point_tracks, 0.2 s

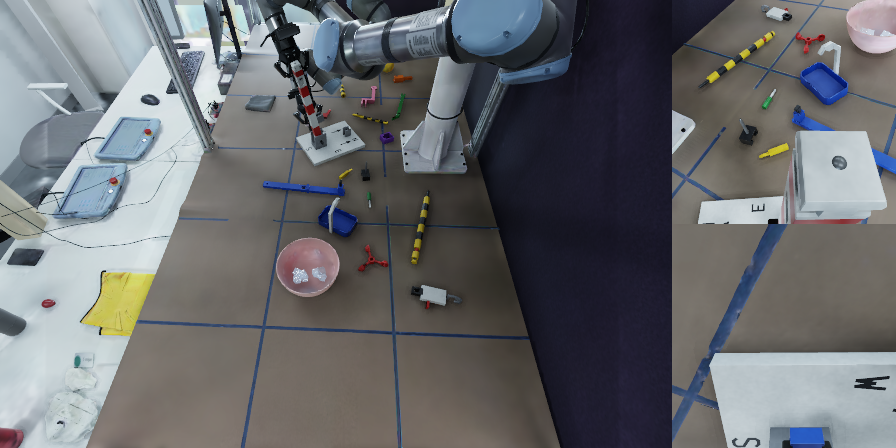R -101 -420 1462, 25 86 45, 88 -40 26, 22. L -130 -520 1221, 37 86 35, -88 44 -18, 34. Camera 1016, -2 -58 -82
0: (305.0, 100.3, 1.408)
1: (308.8, 129.8, 1.457)
2: (317.3, 126.8, 1.468)
10: (286.8, 47.8, 1.179)
11: (293.8, 84.8, 1.216)
12: (307.1, 79.4, 1.226)

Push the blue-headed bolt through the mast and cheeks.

0: (305.0, 100.3, 1.408)
1: (311.0, 129.0, 1.460)
2: (315.1, 127.6, 1.465)
10: (284.3, 48.8, 1.178)
11: (291.8, 85.8, 1.215)
12: (305.1, 80.1, 1.224)
